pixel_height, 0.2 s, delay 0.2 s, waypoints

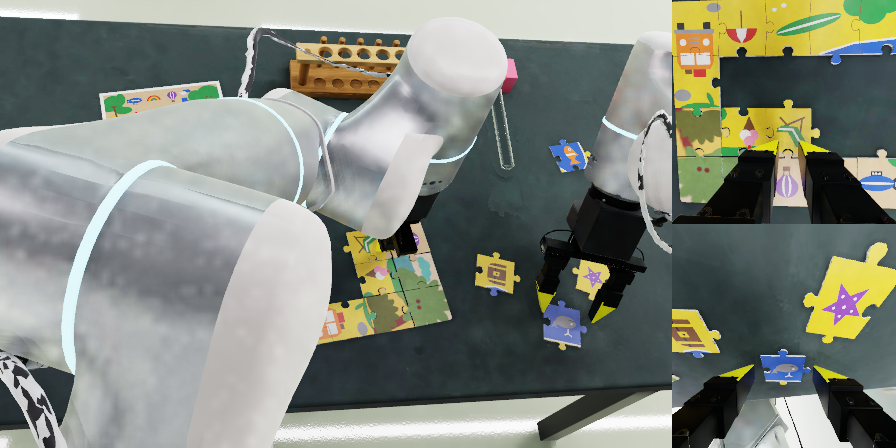R 453 824 360, -8 86 -50, 99 0 -16, 65. L 189 828 453, 0 100 0, -23 0 97, 18. Camera 850, 13 86 49, 99 -15 0

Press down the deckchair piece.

R570307026500500500501 L376241016501498501499
